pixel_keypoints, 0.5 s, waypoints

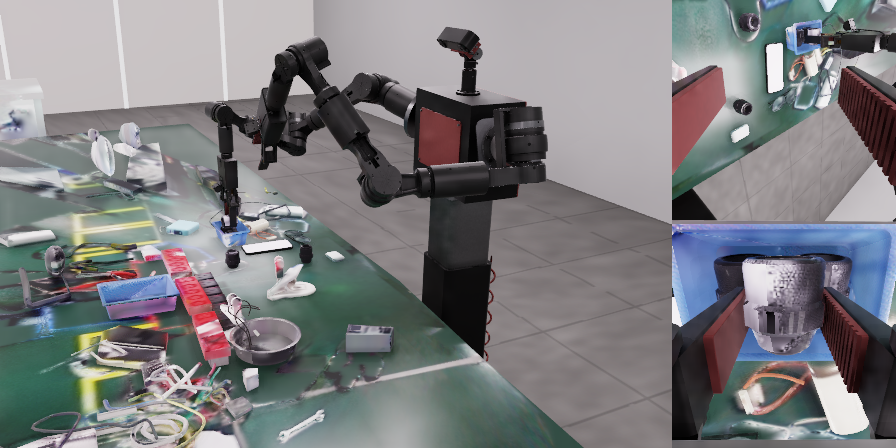R -352 -11 2293, 1 94 34, -43 -30 85, 42. L -193 -177 1739, -25 43 87, -24 -89 37, 67. Camera 846, 0 -94 -34

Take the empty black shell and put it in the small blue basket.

R395445501399501499393491504 L432358501421375502429421500
